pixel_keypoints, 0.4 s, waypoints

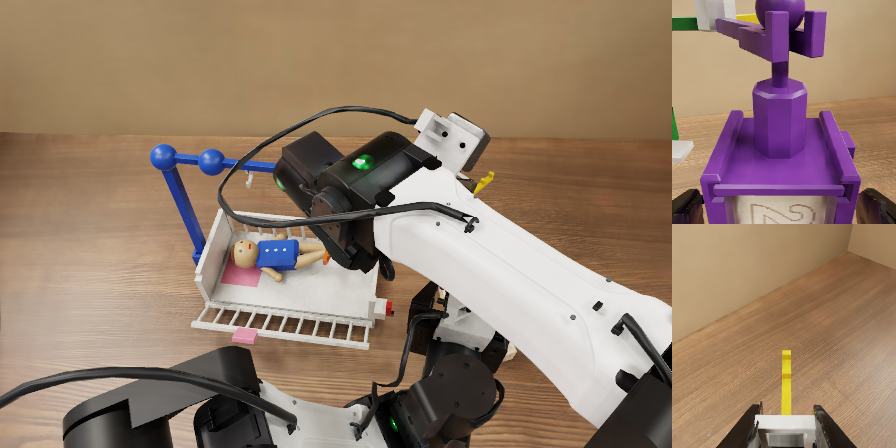R 141 -45 554, 69 -30 65, 68 56 -47, 22. L 157 74 593, 30 -74 60, 95 21 -21, 61. Camera 703, -4 -60 -80

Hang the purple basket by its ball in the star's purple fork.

R560486498613429494634451504 L615728497665602496594578497
